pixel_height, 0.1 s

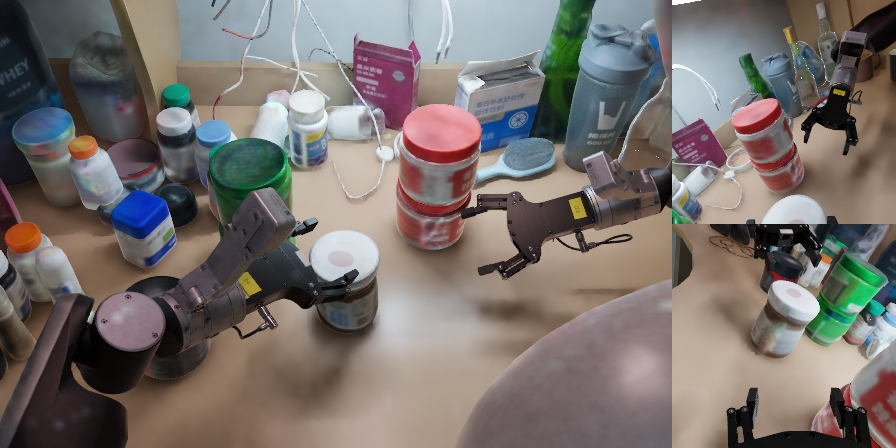R 171 633 560, -95 28 -11, -22 -40 89, 68. L -20 575 491, 69 30 66, 59 30 -75, 69. Camera 726, -1 73 68, 100 1 0

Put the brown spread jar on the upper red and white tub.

R438267068498499502501 L297291108502499500501
